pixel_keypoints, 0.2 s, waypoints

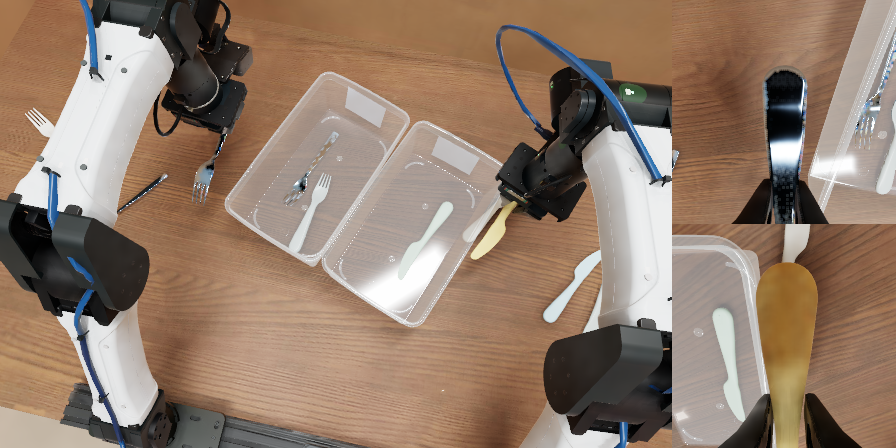R 265 -30 645, -7 33 94, 80 58 -14, 17. L -170 -152 661, 8 22 97, 94 30 -15, 13. Camera 748, 0 -30 -95

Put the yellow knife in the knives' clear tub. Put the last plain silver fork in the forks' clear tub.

R704404453655447463666460468 L376279433418342447405336446
